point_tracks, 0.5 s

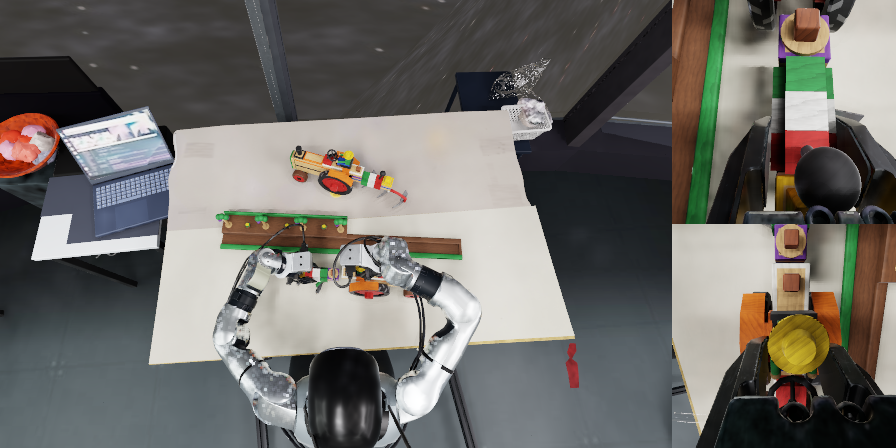R 72 115 881, -29 33 90, 7 -93 36, 31. L -63 142 974, 72 29 62, -5 93 -37, 38. Camera 1031, -2 -37 -93
0: (383.0, 257.0, 0.773)
1: (363.5, 278.1, 0.872)
2: (364.2, 258.8, 0.890)
10: (279.2, 264.4, 0.899)
11: (313.2, 283.6, 0.963)
12: (314.7, 263.8, 0.985)

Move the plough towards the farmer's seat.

0: (383.0, 257.0, 0.773)
1: (363.6, 275.4, 0.874)
2: (364.2, 261.2, 0.888)
10: (290.5, 265.4, 0.897)
11: (323.8, 282.3, 0.964)
12: (324.8, 267.4, 0.980)
